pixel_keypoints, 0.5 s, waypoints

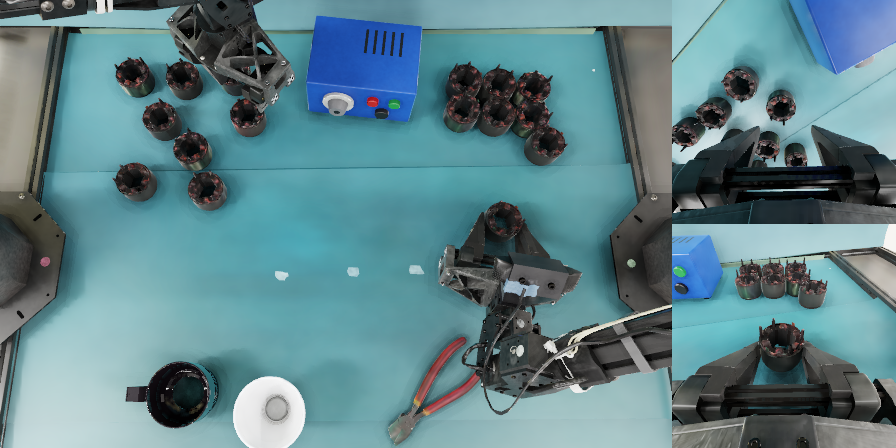R 221 0 676, 16 -82 54, 98 17 -4, 44. L -119 -179 654, 4 25 97, 80 57 -18, 63. Camera 677, 0 -28 -96

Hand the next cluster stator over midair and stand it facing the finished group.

R657621521647499518676509518 L389230542435335535382288532
